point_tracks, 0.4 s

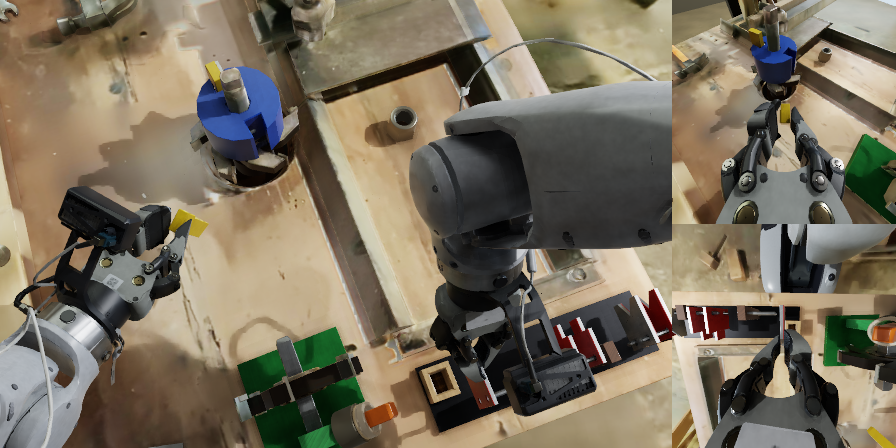R 145 143 657, 13 74 66, -94 30 -15, 4. L -178 2 701, 44 -66 61, 88 44 -15, 13. Camera 798, 0 -32 -95
0: (477.2, 283.1, 0.578)
1: (486.0, 357.7, 0.659)
2: (464.6, 365.5, 0.655)
10: (104.6, 305.2, 0.627)
11: (188.5, 232.2, 0.698)
12: (163.8, 219.2, 0.703)

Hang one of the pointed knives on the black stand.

0: (475.2, 284.6, 0.584)
1: (482.2, 359.1, 0.665)
2: (464.9, 365.4, 0.662)
10: (104.6, 305.0, 0.627)
11: (183.6, 229.4, 0.699)
12: (168.4, 221.5, 0.702)
